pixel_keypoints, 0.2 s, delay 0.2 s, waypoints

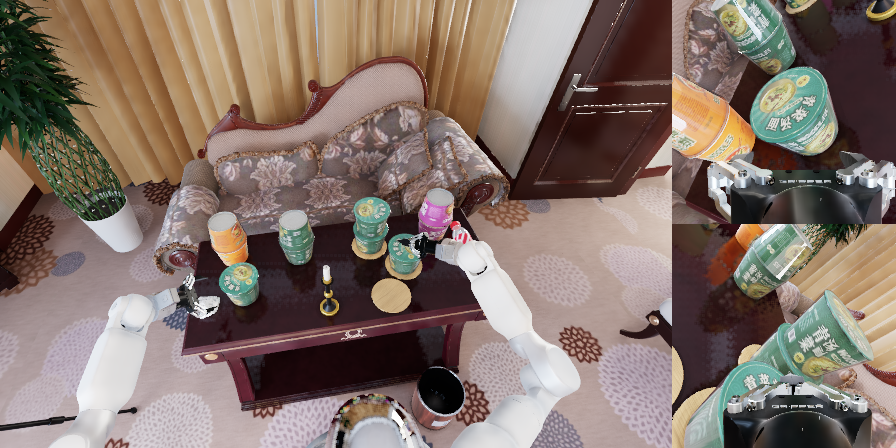R 230 62 1272, -66 -11 74, 11 -99 -6, 0. L -418 230 1177, 42 -1 91, 41 90 -18, 102. Camera 1111, -3 -69 -72

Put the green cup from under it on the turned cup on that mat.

R587535497559532497560524497 L362610552397627539382579552
